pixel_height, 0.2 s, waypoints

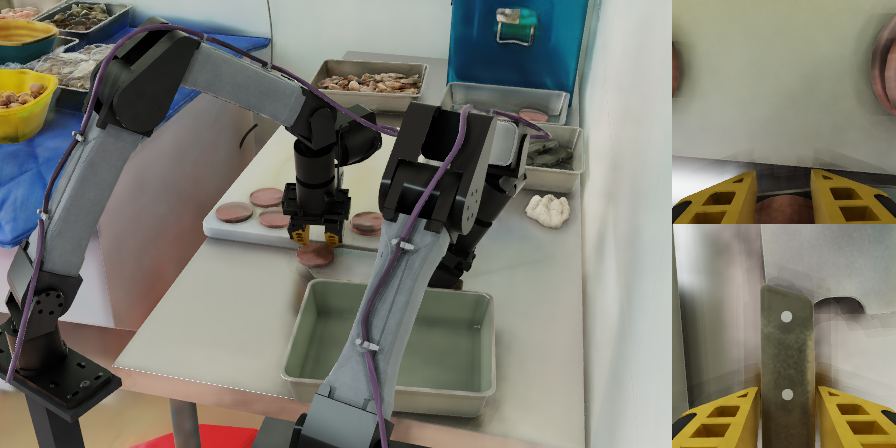R 129 658 939, -45 89 8, 23 3 97, 28. L -28 655 1044, 2 97 24, 99 1 -12, 27. Camera 687, 0 52 86, 100 0 0

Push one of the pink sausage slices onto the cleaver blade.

R425280029500500500472 L318236036503499499498
